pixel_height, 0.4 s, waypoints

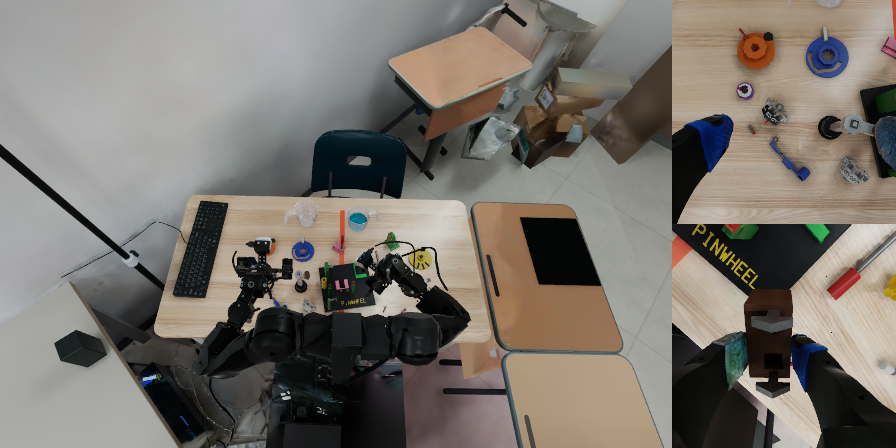R 154 1118 416, -12 99 10, 62 0 78, 26. L -188 1009 447, 3 74 67, 100 0 -4, 92. Camera 1268, 2 87 50, 100 -2 0

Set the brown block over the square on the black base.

R359280165500448500474 L270261260
